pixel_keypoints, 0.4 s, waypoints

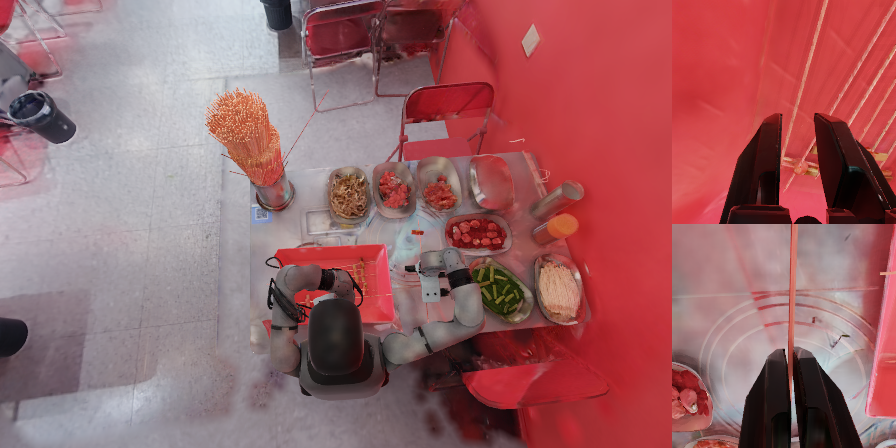R 271 166 989, 13 40 90, -99 5 12, 2. L 19 250 1066, -4 26 96, -31 -92 24, 18. Camera 1161, -1 -35 -94

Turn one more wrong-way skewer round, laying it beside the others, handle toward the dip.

R592564501590580501586580500 L508609506506600507506622504
